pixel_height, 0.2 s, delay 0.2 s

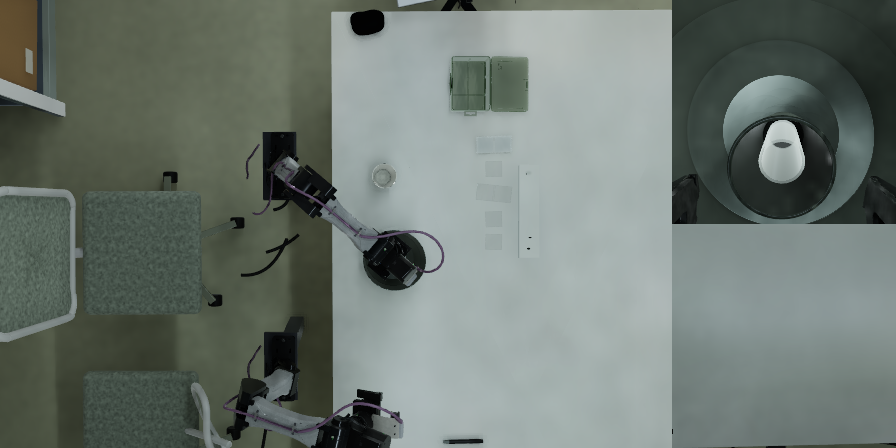R 101 1678 -533, 47 88 0, -2 1 -100, 90. L 156 1890 -148, 24 95 -19, -64 0 -77, 66. Camera 1987, -1 100 -2, 100 1 0

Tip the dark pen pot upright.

R378412309 L393260100499501499501
